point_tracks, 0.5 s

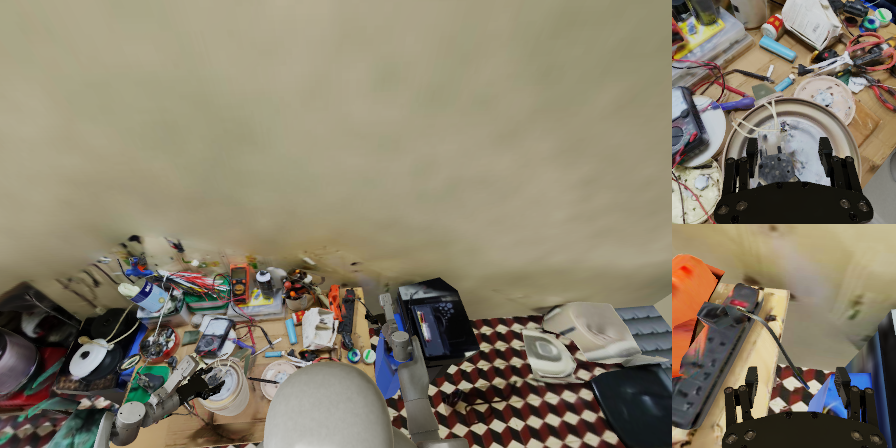R 170 367 1327, -20 -20 96, 97 -16 17, 69. L -383 483 1000, 49 -2 87, 78 46 -42, 56. Camera 1321, 0 -67 -74
0: (387.1, 326.9, 1.212)
1: (366.6, 314.4, 1.320)
2: (387.1, 310.1, 1.335)
10: (178.8, 396.8, 0.895)
11: (221.7, 386.1, 0.983)
12: (206.6, 369.9, 1.016)

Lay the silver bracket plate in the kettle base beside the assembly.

10: (201.2, 389.9, 0.915)
11: (242.8, 378.8, 0.997)
12: (228.2, 362.1, 1.031)
